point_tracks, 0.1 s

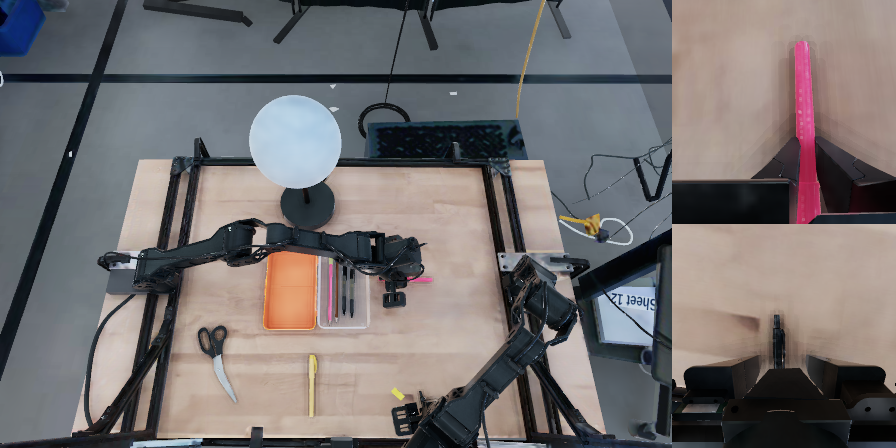R 210 427 925, 4 38 92, 99 -17 3, 46. L 178 142 1056, 55 36 75, -2 91 -41, 9. Camera 1033, -1 -41 -91
0: (439.2, 414.8, 0.814)
1: (414.4, 414.6, 0.924)
2: (442.9, 409.2, 0.926)
10: (383.2, 265.8, 0.966)
11: (405.0, 284.1, 1.050)
12: (404.5, 273.3, 1.062)

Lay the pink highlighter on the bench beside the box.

0: (439.2, 414.7, 0.814)
1: (415.4, 414.4, 0.924)
2: (442.0, 409.4, 0.926)
10: (383.1, 265.8, 0.966)
11: (404.8, 282.4, 1.052)
12: (404.5, 275.0, 1.061)
